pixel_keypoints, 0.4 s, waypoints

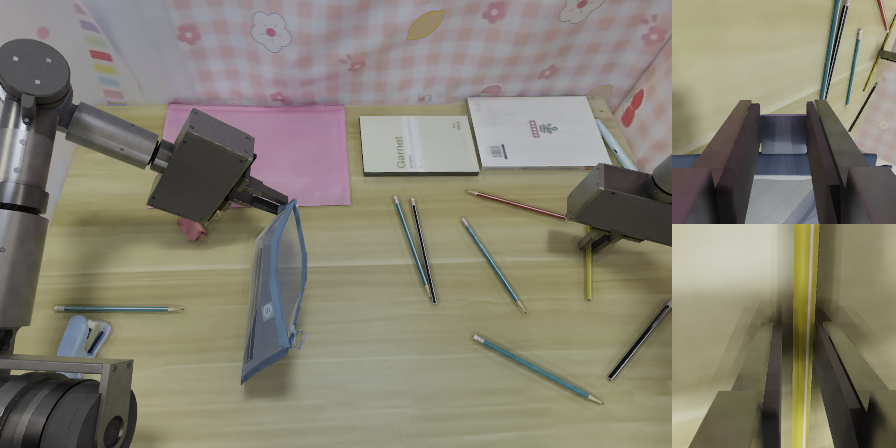R 412 32 649, -1 49 87, 96 26 -13, 12. L -90 -31 592, 80 33 50, 59 -54 -60, 16. Camera 586, 2 -49 -87

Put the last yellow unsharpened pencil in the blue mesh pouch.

R801473505743528504760535504 L361420500443463508437474492
